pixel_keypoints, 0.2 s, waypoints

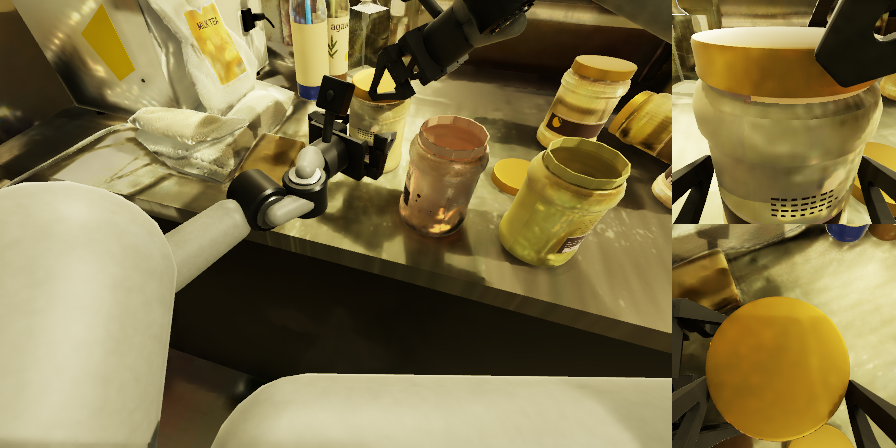R 87 -214 503, -50 16 85, 67 -54 50, 87. L 53 -158 553, 62 -55 56, 79 45 -43, 90. Base. Camera 377, 0 -68 -73

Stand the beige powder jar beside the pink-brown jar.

R619213497539305507572277489 L486403497555369505510343488
